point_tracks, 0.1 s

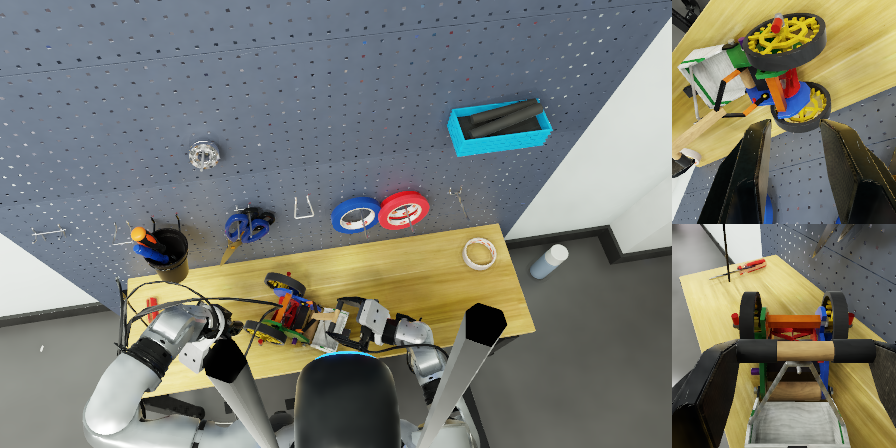R 2 191 977, -92 -18 34, 32 -85 42, 68. L -199 193 925, 27 20 94, -84 -44 33, 27. Camera 1128, 1 -43 -90
0: (393.3, 332.2, 0.935)
1: (329.9, 337.3, 0.958)
2: (343.7, 297.6, 0.995)
10: (200.3, 323.1, 0.812)
11: (224.3, 317.1, 0.933)
12: (243.0, 329.5, 0.917)

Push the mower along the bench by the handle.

0: (384.3, 329.7, 0.938)
1: (321.6, 333.8, 0.962)
2: (335.1, 296.2, 0.997)
10: (200.5, 323.1, 0.812)
11: (224.5, 317.1, 0.933)
12: (243.2, 329.5, 0.917)
